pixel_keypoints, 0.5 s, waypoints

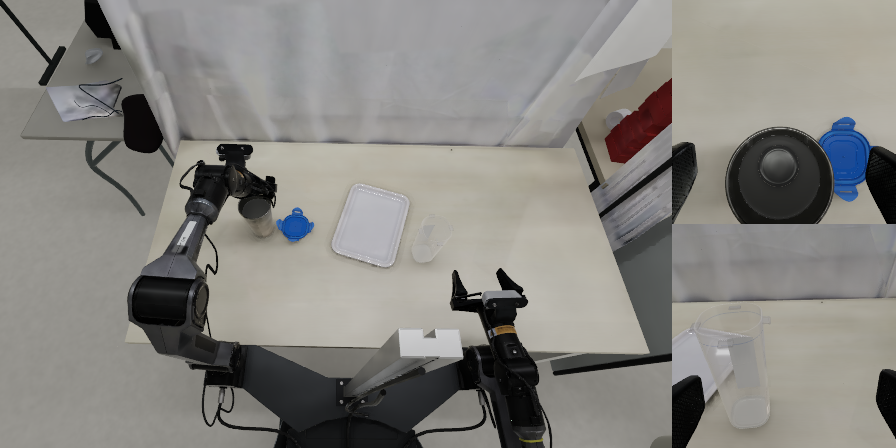R 330 120 813, -7 -76 65, 100 -4 6, 99. L -219 -96 895, 4 -4 100, 100 9 -3, 98. Camera 969, 1 -46 -89

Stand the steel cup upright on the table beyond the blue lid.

R660650500 L398467499438474499389467500
